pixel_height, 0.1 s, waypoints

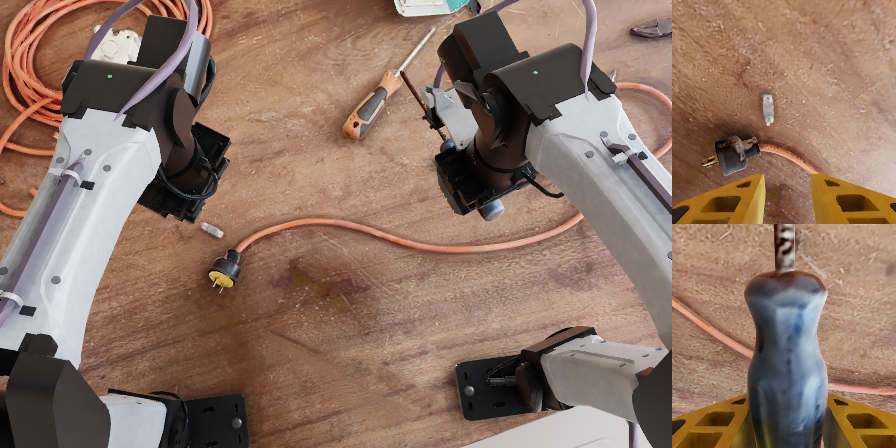R 160 695 204, 1 100 -2, 89 -1 46, 29. L -159 694 198, -1 100 -1, 46 1 89, 22. Camera 814, 0 97 22, 100 0 0

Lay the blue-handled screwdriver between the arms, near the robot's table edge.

R446241114501474501471 L197192119499500500501
